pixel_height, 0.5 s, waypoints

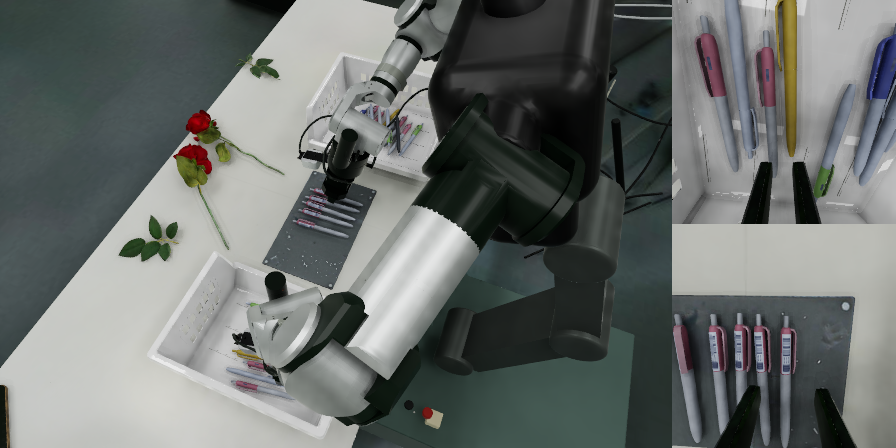R 5 973 742, -19 98 8, 38 0 93, 46. L -76 965 297, 0 100 -1, 25 1 97, 17. Camera 1007, 0 84 55, 100 0 0

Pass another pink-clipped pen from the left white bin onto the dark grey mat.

R337190034500500501501 L302374029500499499499
